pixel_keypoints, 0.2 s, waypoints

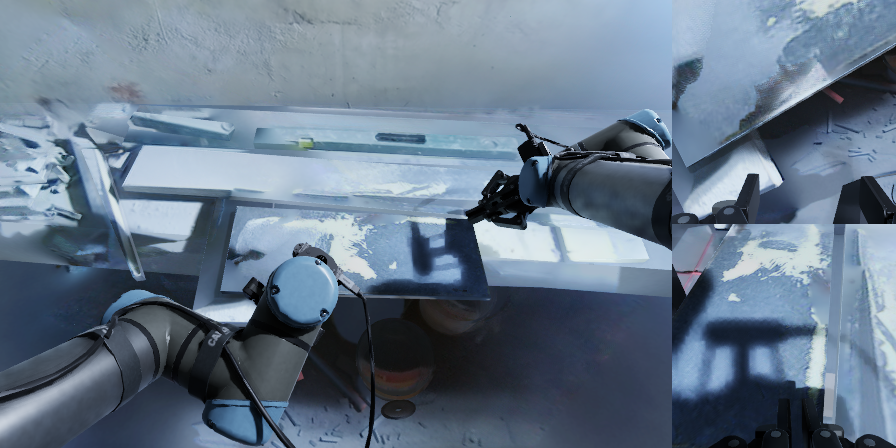R 276 -16 804, -75 42 52, -9 -84 54, 11. L -100 162 710, -20 29 94, 80 60 -2, 69. Camera 1477, -3 -53 -85

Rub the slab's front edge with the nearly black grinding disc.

R697447500639500498635478502 L477666573482690561450644563
